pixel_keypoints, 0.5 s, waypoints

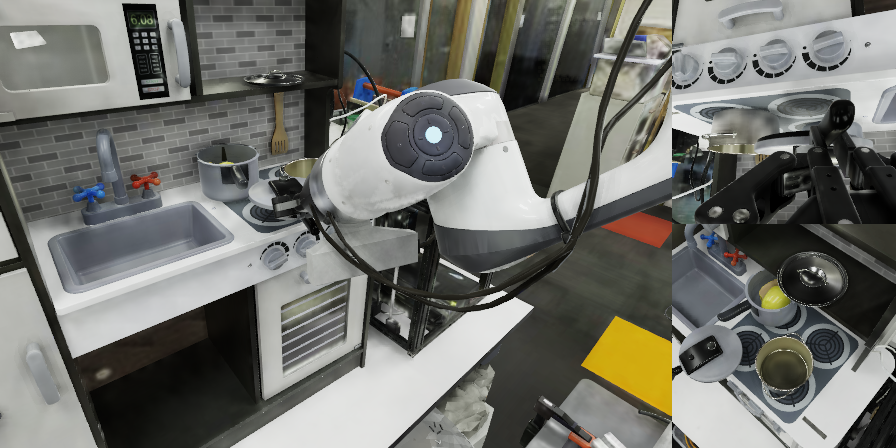R -47 -20 627, -34 14 93, -92 16 -36, 14. Camera 377, 4 -87 -49

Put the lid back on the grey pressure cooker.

R475387519458417511446420519
